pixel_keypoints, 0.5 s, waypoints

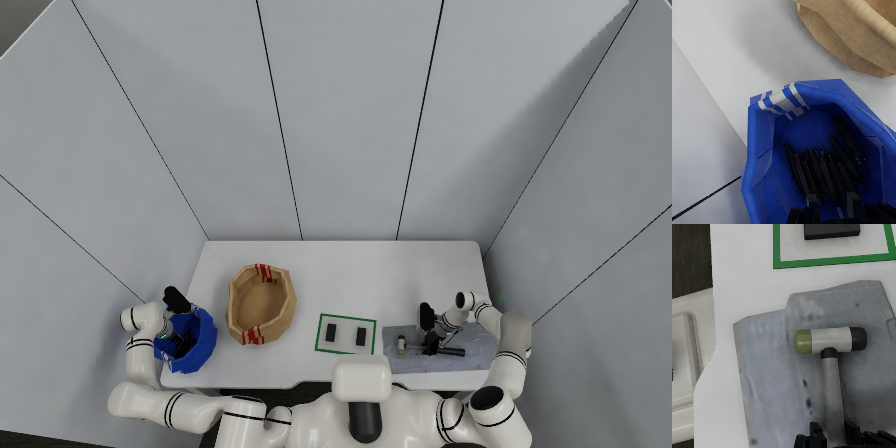R 312 433 1414, -25 63 73, 13 -73 67, 25. L -513 359 1300, -9 38 92, 74 64 -19, 30. Camera 1459, -3 -54 -84

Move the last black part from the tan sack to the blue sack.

R613649464597684464596661469 L326649461
